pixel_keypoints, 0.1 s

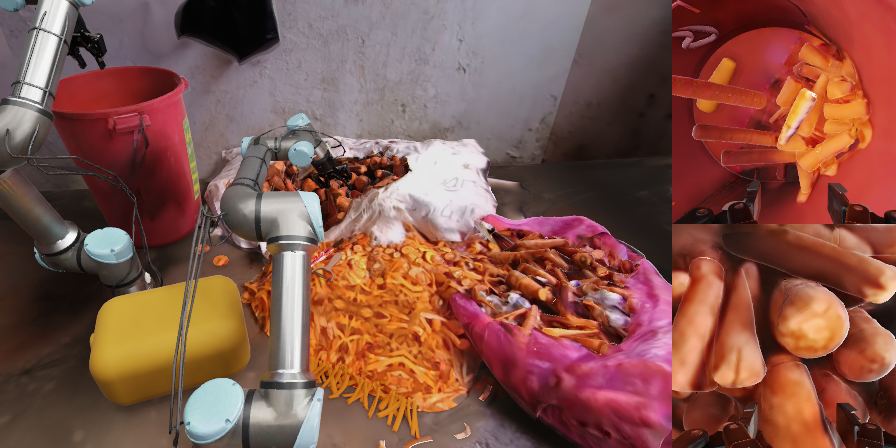R 21 -124 1500, 48 66 59, 86 -22 -46, 64. L -737 -481 1240, 2 59 81, -100 -5 6, 56. Camera 982, 0 -80 -61

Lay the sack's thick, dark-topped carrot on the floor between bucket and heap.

R491417504498457502515449506 L237205500246263500271264500
